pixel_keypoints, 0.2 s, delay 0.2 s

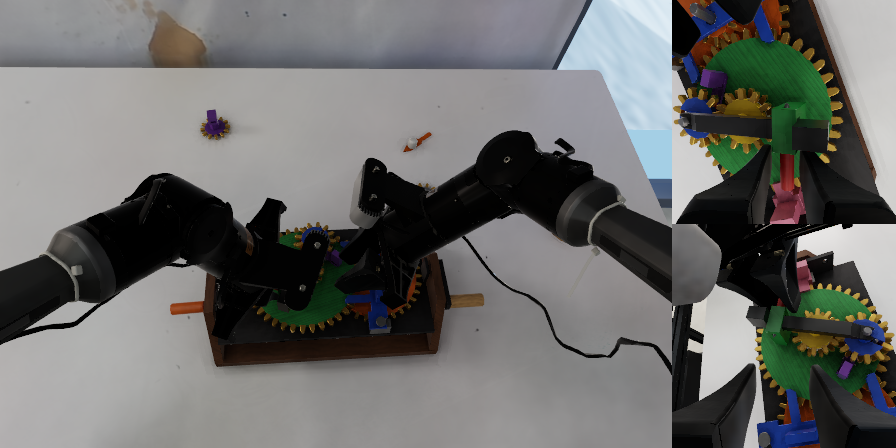R 16 53 574, -70 47 53, 11 -67 73, 39. L -79 74 602, 22 36 91, -33 90 -28, 21. Camera 683, 2 -52 -85

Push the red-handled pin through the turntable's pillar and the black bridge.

R594496500511597497515538503 L393538487426610487440559490
